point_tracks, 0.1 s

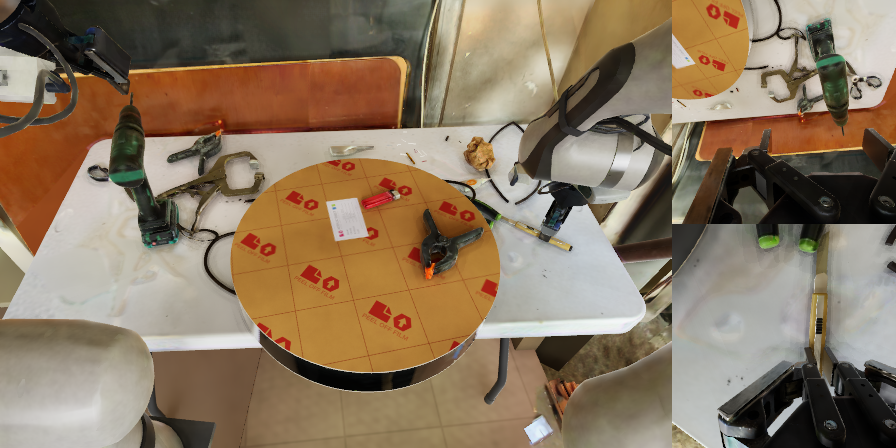R 434 19 885, 1 67 74, 59 -60 53, 14. L -315 -177 559, 6 21 98, -100 -5 7, 88. Camera 694, -1 -66 -75
0: (569.8, 190.8, 0.796)
1: (544.1, 238.5, 0.876)
2: (549.7, 228.2, 0.894)
10: (23.1, 28.0, 0.442)
11: (54.3, 87.0, 0.563)
12: (133.9, 89.2, 0.556)

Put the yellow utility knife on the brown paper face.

0: (572.7, 186.4, 0.785)
1: (547.7, 232.8, 0.869)
2: (551.0, 226.9, 0.880)
